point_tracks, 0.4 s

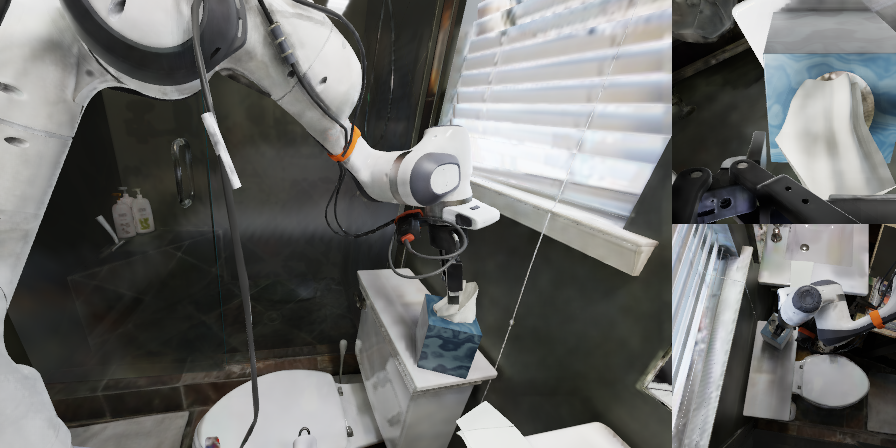R 252 150 599, 16 94 29, 24 -33 92, 87. Camera 558, 8 -92 -38
0: (448.0, 241.6, 0.564)
1: (454.0, 306.5, 0.550)
2: (446.7, 279.3, 0.648)

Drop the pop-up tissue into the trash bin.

0: (449.3, 252.7, 0.569)
1: (455.6, 316.9, 0.558)
2: (448.0, 287.6, 0.655)
